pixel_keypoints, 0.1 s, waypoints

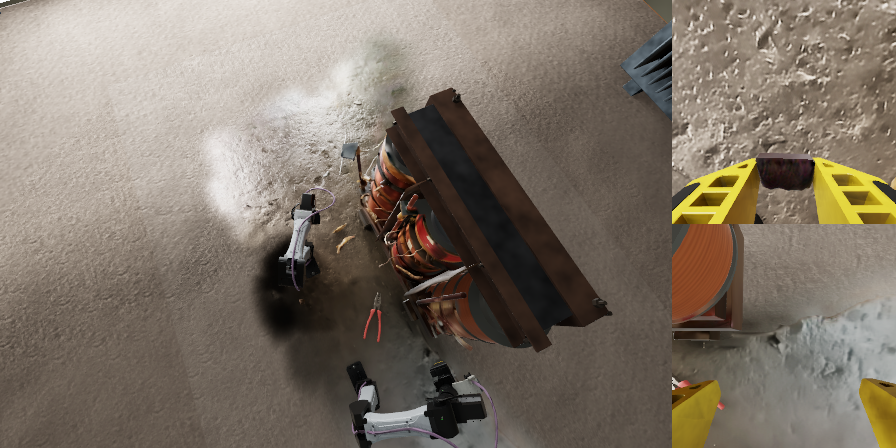R 389 537 981, 42 6 91, 44 86 -26, 94. L -121 -33 1400, 3 -2 100, 100 -2 -3, 34. Camera 1395, 1 -29 -96

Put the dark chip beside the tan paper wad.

R611762500 L483489498489491497485489497
